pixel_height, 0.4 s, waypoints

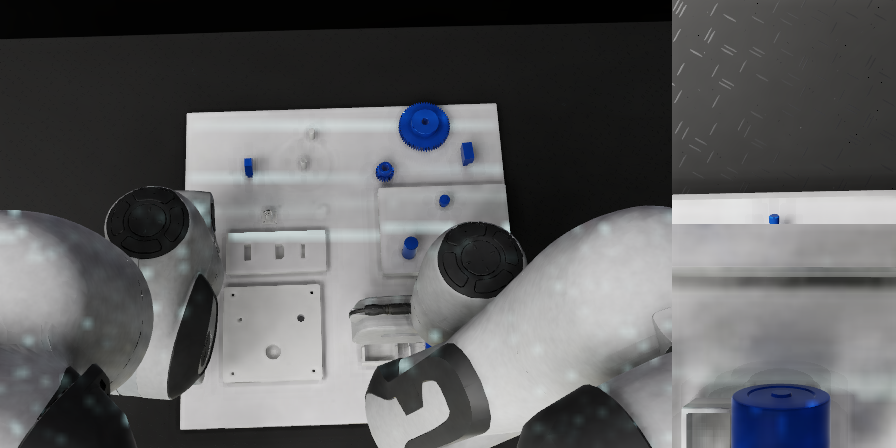R 117 975 207, 0 100 0, 100 0 4, 40. L -159 988 245, 0 100 0, -1 0 100, 19. Camera 1006, 0 95 33, 100 0 0

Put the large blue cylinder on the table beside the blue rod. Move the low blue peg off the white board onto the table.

R441333030500500500484 L196302022499500500484
